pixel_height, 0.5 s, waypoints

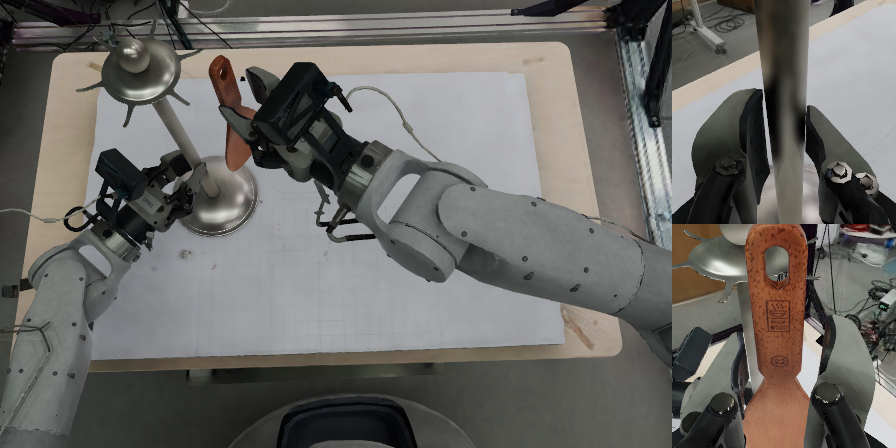R -104 520 300, -83 -1 56, 56 0 83, 23. L -209 763 333, 65 0 76, 76 0 -65, 19. Camera 906, 0 95 30, 100 0 0

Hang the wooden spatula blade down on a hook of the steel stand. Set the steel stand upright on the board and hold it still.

R214133354499505500477 L196163143500500500481
